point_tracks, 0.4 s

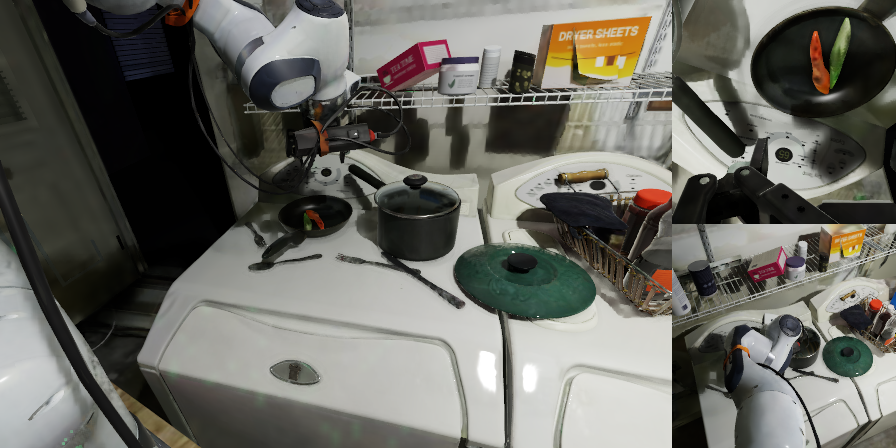R -32 -139 752, -4 47 88, -98 14 -11, 84. Camera 460, -6 -86 -50
0: (321.7, 124.4, 0.646)
1: (344.2, 160.6, 0.758)
2: (299.1, 165.9, 0.746)

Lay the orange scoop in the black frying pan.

done
